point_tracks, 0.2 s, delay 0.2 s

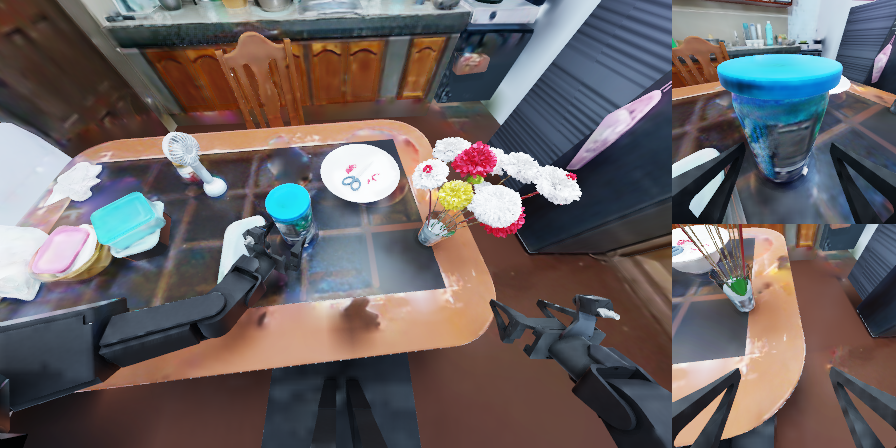R 389 173 400, 1 -37 93, 100 1 -1, 99. L -129 23 494, 40 -66 64, 91 35 -20, 98. Base. Camera 533, 0 -50 -87
0: (588.9, 366.1, 0.288)
1: (490.9, 305.1, 0.400)
2: (547.3, 305.9, 0.399)
10: (256.4, 270.2, 0.417)
11: (306.6, 241.2, 0.482)
12: (267.9, 225.0, 0.506)
base: (0.000, 0.000, 0.000)

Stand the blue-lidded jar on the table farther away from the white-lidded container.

0: (588.9, 366.2, 0.289)
1: (490.9, 305.2, 0.400)
2: (547.3, 306.0, 0.400)
10: (260.5, 263.3, 0.426)
11: (309.5, 235.8, 0.491)
12: (270.7, 219.9, 0.515)
